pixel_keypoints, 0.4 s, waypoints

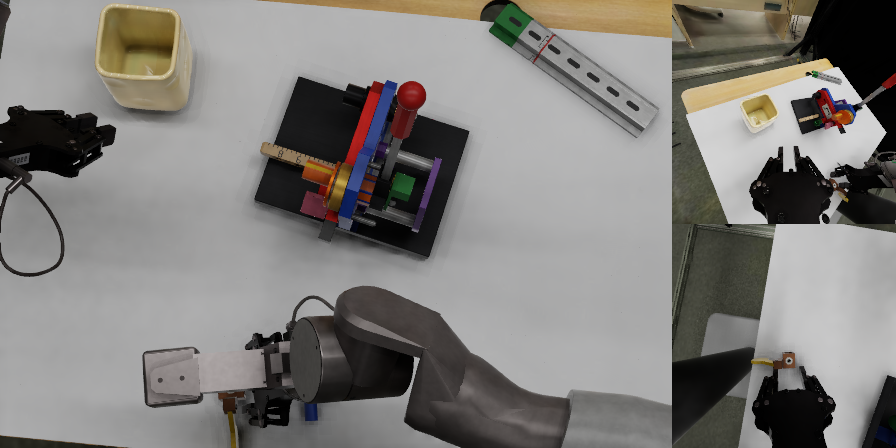R -84 163 1050, -37 24 90, -6 -97 23, 37. L -221 -86 953, 59 -24 77, 77 46 -45, 18. Camera 1087, 0 -20 -98

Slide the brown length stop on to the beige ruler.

R452723509413758512413729504 L151397500276375499246346501
